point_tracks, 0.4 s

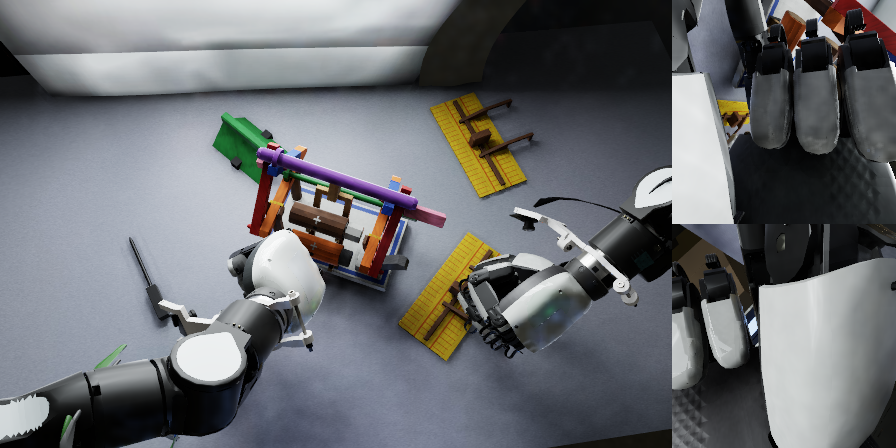R 175 79 715, -39 5 92, 62 -72 31, 21, tips 22 97 80, 27 53 85, 23 74 8, 40 72 -2, 58 70 -13. L -113 97 674, -21 49 84, 52 -68 52, 20, tips 34 -95 69, 36 -54 75, 15 -76 6, 30 -74 -6, 46 -72 -18. Camera 744, 0 -40 -92
0: (543.3, 291.5, 0.605)
1: (465.1, 298.5, 0.708)
2: (483.0, 274.0, 0.721)
3: (0.022, 0.097, 0.080)
4: (0.027, 0.053, 0.085)
5: (0.023, 0.074, 0.008)
6: (0.040, 0.072, -0.002)
7: (0.058, 0.070, -0.013)
10: (249.8, 261.0, 0.573)
11: (251.7, 292.6, 0.685)
12: (231.7, 317.6, 0.664)
13: (0.034, -0.095, 0.069)
14: (0.036, -0.054, 0.075)
15: (0.015, -0.076, 0.006)
16: (0.030, -0.074, -0.006)
17: (0.046, -0.072, -0.018)

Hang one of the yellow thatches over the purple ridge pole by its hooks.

0: (539.8, 291.6, 0.609)
1: (461.5, 300.5, 0.712)
2: (481.9, 272.5, 0.727)
10: (249.7, 260.4, 0.573)
11: (253.3, 290.0, 0.687)
12: (229.9, 319.3, 0.662)
14: (0.036, -0.055, 0.075)
